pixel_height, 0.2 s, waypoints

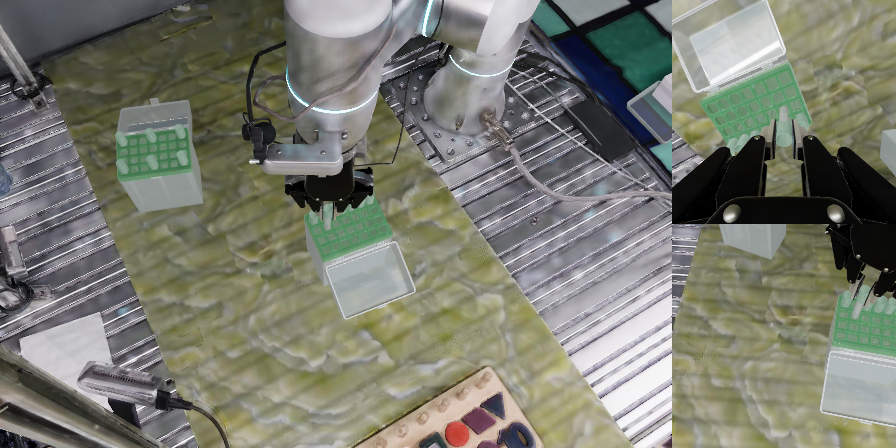R 8 812 412, -1 100 0, -100 -1 0, 14. Camera 1008, 2 90 43, 100 -2 0

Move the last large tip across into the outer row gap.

R326201235498546500486
